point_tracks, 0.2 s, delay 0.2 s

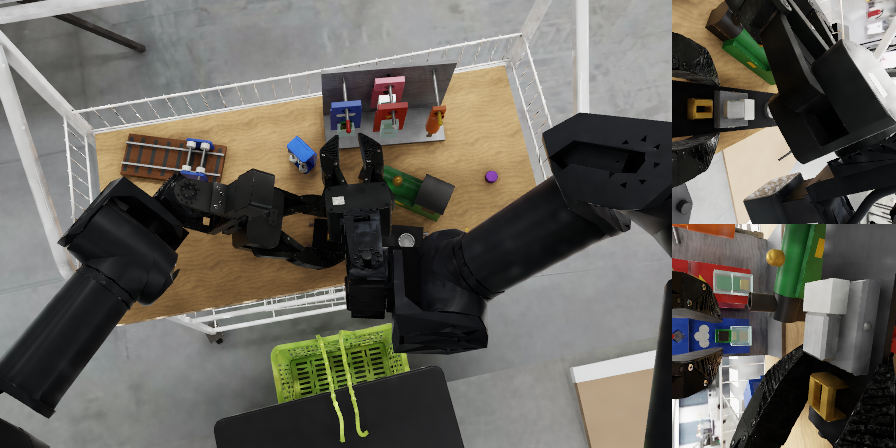R 18 -117 889, -7 -73 68, -100 9 -1, 28. L 16 21 919, 86 19 47, -9 97 -24, 48. Camera 979, 0 -23 -97
0: (357.1, 201.0, 0.807)
1: (365.9, 139.2, 0.889)
2: (332.0, 142.2, 0.889)
10: (271.8, 222.4, 0.863)
11: (345.4, 261.3, 0.911)
12: (349.2, 215.7, 0.927)

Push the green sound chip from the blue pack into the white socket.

0: (356.6, 191.6, 0.816)
1: (365.6, 131.2, 0.898)
2: (332.0, 134.2, 0.898)
10: (271.9, 222.5, 0.863)
11: (346.8, 246.9, 0.916)
12: (348.2, 230.0, 0.922)
